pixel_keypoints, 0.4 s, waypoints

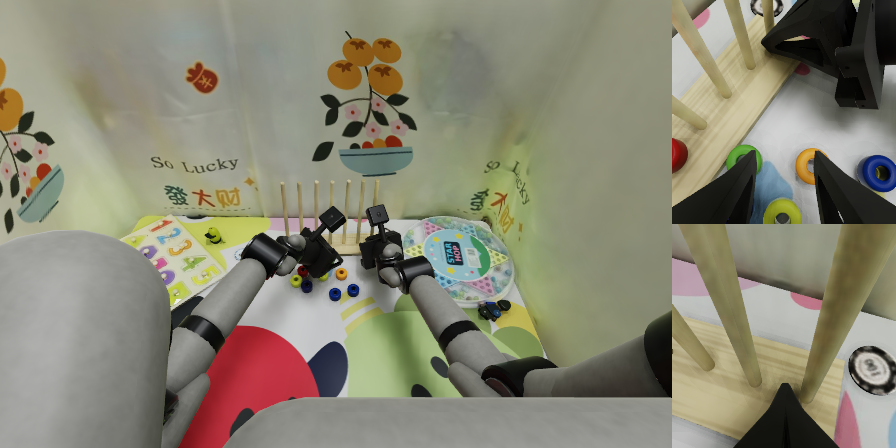R 82 46 856, -30 -19 93, 94 -25 25, 0. L -4 77 779, 58 19 79, 59 57 -57, 36. Base. Camera 667, 1 -70 -71

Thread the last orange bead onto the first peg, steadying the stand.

R552547501528528500535525500 L471533503509569488501546489 B500500500
